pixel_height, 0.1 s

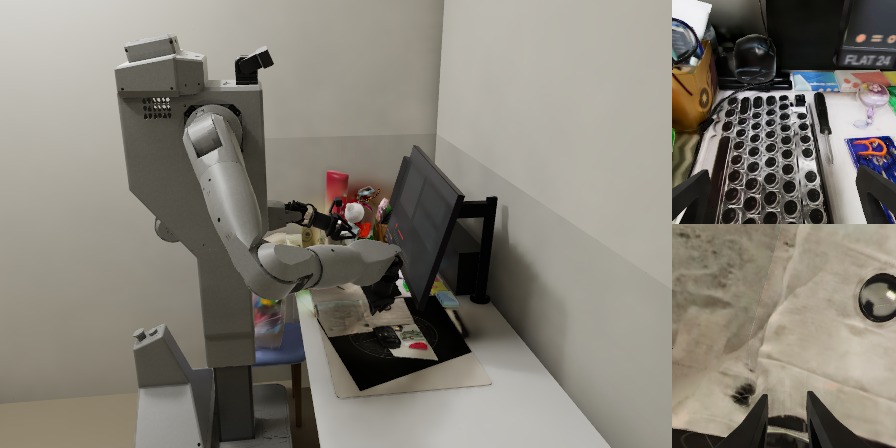R 119 843 1563, -13 93 36, 91 -3 41, 23. L 54 762 2006, 92 38 10, 12 -2 -99, 89. Camera 893, 0 34 94, 100 0 0

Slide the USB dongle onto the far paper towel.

R379310052492484494501 L351232131500500500501
